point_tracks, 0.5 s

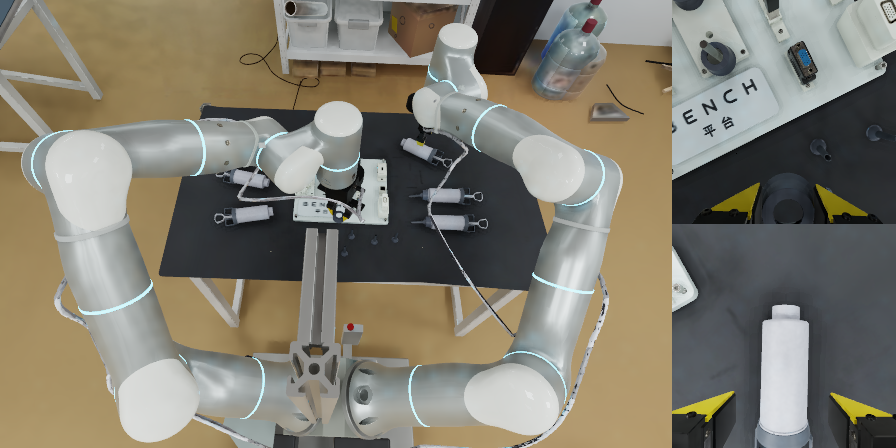R 295 -287 1259, -3 50 87, 52 -73 44, 57. L 10 -28 1073, -3 50 86, 86 46 -24, 32. Camera 1034, 3 -49 -87
0: (434.4, 109.8, 1.155)
1: (420.1, 144.7, 1.242)
2: (429.9, 130.0, 1.276)
10: (341.1, 189.5, 0.970)
11: (347.3, 218.3, 1.067)
12: (331.6, 210.1, 1.079)

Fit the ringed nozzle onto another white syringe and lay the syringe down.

0: (434.5, 109.8, 1.155)
1: (420.1, 144.7, 1.242)
2: (430.1, 129.8, 1.276)
10: (343.9, 209.6, 0.939)
11: (348.2, 236.3, 1.038)
12: (335.8, 229.4, 1.048)
